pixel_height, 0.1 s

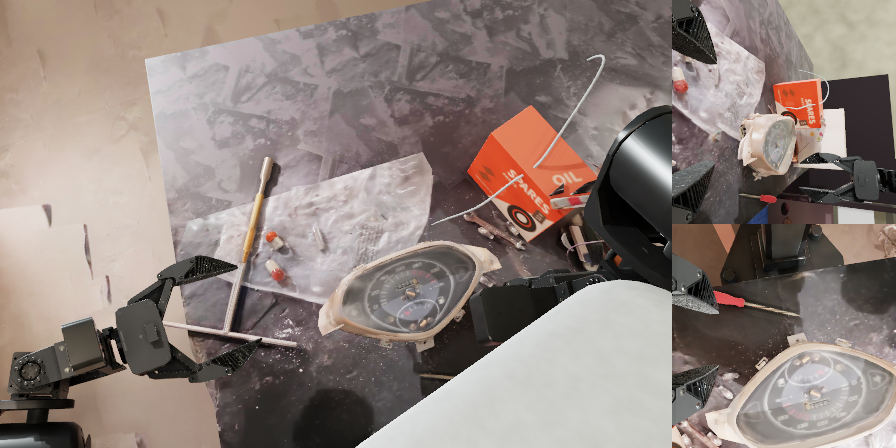R 218 676 62, -15 99 -3, -11 1 99, 53. L -104 685 101, 90 24 36, 36 7 -93, 92. Camera 783, 0 96 29, 100 0 0

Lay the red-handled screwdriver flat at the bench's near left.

R520353093495508499495 L229292108500494501500
